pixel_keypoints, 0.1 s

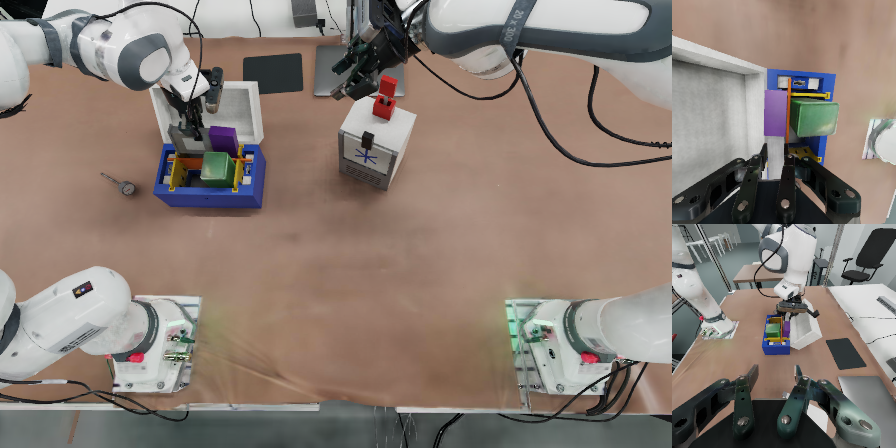R 4 -283 664, -69 23 68, 3 -94 34, 58. L -366 -242 884, -8 45 89, 3 89 -45, 25. Camera 933, -2 -31 -95

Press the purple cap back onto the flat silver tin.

R549236500501310502502268499 L344315513363372517363364505
